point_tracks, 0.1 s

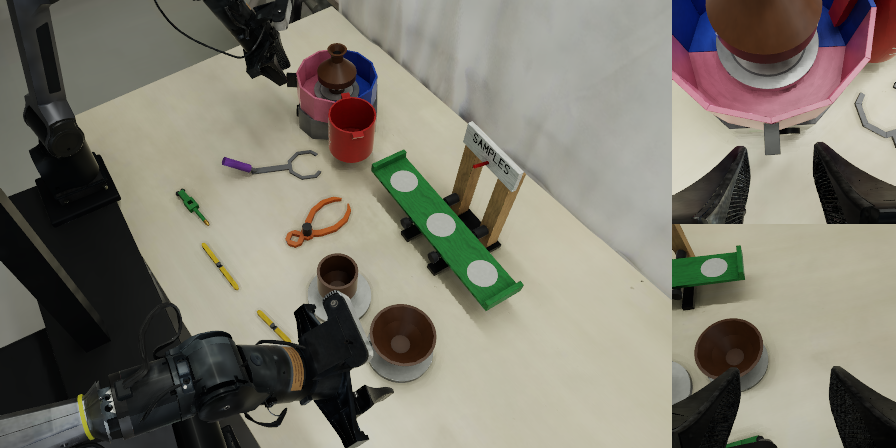R 40 174 676, 68 17 71, 36 77 -53, 55. L -107 -301 1118, 50 53 68, -6 81 -58, 40. Camera 870, 1 -57 -82
0: (295.8, 372.4, 0.591)
1: (357.9, 342.6, 0.696)
2: (382.9, 400.0, 0.656)
10: (244.3, 23.8, 1.036)
11: (280.0, 80.9, 1.101)
12: (283.4, 60.9, 1.136)

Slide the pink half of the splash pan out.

0: (295.9, 372.3, 0.591)
1: (357.8, 342.1, 0.696)
2: (383.1, 400.3, 0.656)
10: (248.4, 27.1, 1.044)
11: (284.1, 83.1, 1.109)
12: (287.1, 62.9, 1.144)
